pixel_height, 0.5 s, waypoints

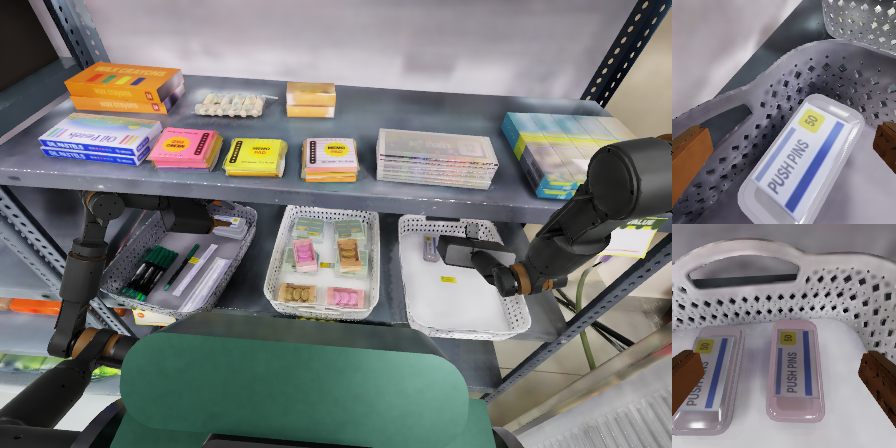R 337 612 535, 14 57 81, 99 -1 -16, 71. L -279 610 613, 63 63 46, 49 14 -86, 72. Camera 697, 3 72 69, 100 -4 0

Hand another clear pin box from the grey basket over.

R461242084500500500501 L224221057492501523501
